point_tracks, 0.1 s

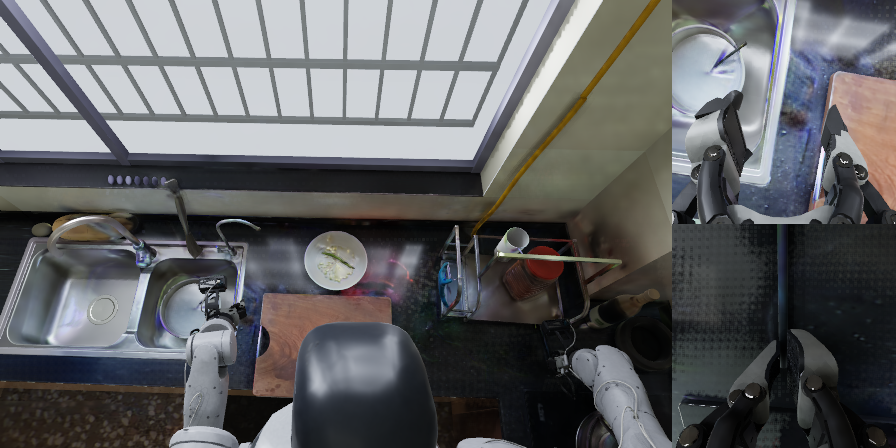R 643 406 1256, -2 25 97, 99 -12 5, 5. L -298 226 1201, -8 -24 97, 99 -11 5, 59. Camera 1516, -1 -44 -90
0: (575.9, 364.2, 1.139)
1: (548.9, 361.7, 1.255)
2: (556.9, 360.6, 1.256)
10: (223.0, 323.5, 1.085)
11: (244.7, 302.0, 1.203)
12: (216.7, 305.4, 1.199)

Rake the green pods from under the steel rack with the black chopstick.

0: (578.3, 362.5, 1.140)
1: (551.3, 361.4, 1.254)
2: (557.7, 359.6, 1.256)
10: (223.0, 323.6, 1.085)
11: (244.9, 302.0, 1.203)
12: (216.5, 305.4, 1.199)
